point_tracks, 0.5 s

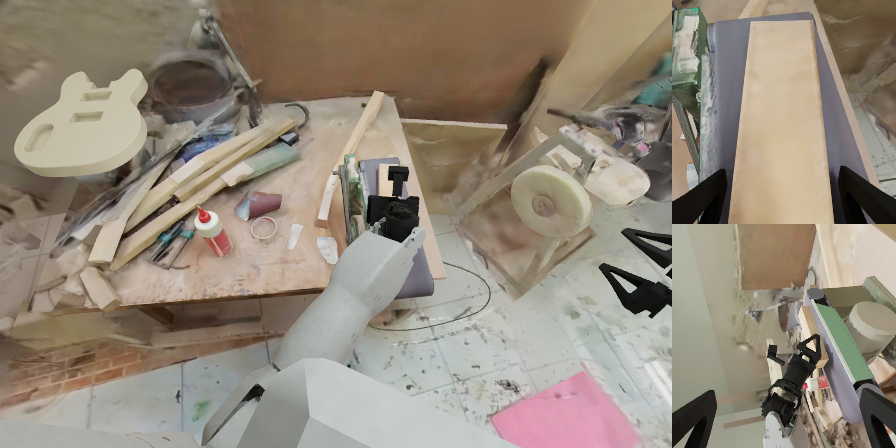R 471 48 552, -50 -57 66, 13 70 70, 89. L 134 -49 826, 6 -29 95, 100 6 -4, 70. Base. Head 24 58. Camera 968, 0 -53 -85
0: (708.1, 305.2, 0.473)
1: (635.5, 230.4, 0.514)
2: (604.6, 272.5, 0.591)
10: (395.5, 217.4, 0.711)
11: (408.2, 205.2, 0.824)
12: (371.8, 203.2, 0.828)
base: (0.000, 0.000, 0.000)
head: (0.422, 1.008)

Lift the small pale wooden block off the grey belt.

0: (706.2, 304.0, 0.476)
1: (634.1, 229.5, 0.517)
2: (604.0, 271.5, 0.593)
10: (395.1, 217.6, 0.712)
11: (399.7, 205.3, 0.826)
12: (379.3, 204.0, 0.828)
